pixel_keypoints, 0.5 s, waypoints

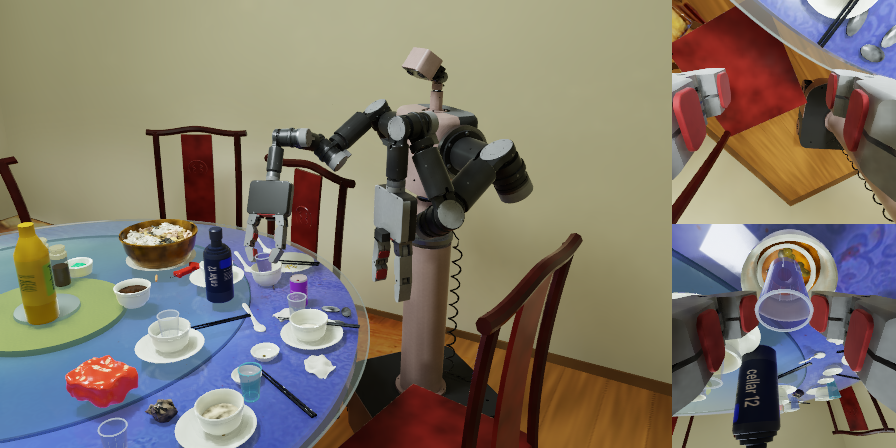R -236 118 1912, -10 98 -17, 93 3 -36, 48. L 142 165 1535, -1 94 34, -37 -32 87, 106. Camera 850, 0 -94 -34

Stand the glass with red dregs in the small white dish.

R432502500420556499436557501 L556531500
